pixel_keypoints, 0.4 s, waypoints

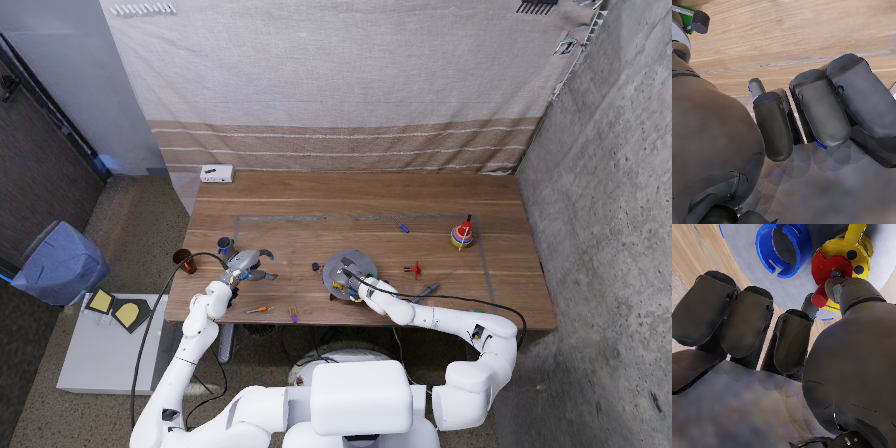R 20 211 1377, 11 34 93, 49 80 -35, 10, tips -44 -156 227, -44 -171 228, -22 -142 136, 2 -144 130, 17 -149 127. L -221 152 1324, 47 41 78, -27 -78 57, 58, tips -79 136 216, -78 204 217, -40 150 120, -16 154 117, 1 158 112. Camera 1402, -2 -54 -84

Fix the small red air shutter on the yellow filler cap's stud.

R503579500504585499507592502t500500500i500500500r500500500 L414548500434550502438582498t500501500i501499500l500500500
